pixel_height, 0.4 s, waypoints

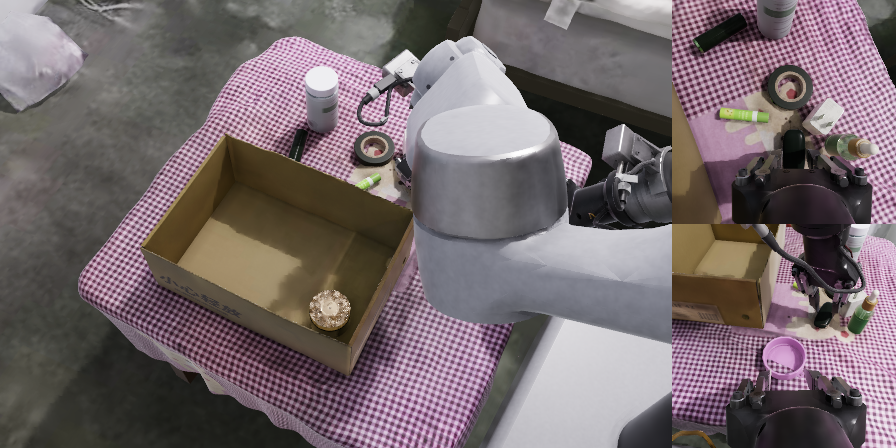R 226 809 470, -61 77 19, 30 0 96, 42. L 119 848 585, -4 97 25, 75 -14 65, 29. Camera 869, 0 86 51, 100 0 0

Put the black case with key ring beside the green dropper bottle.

R501231063500500501501 L416180019500500500488
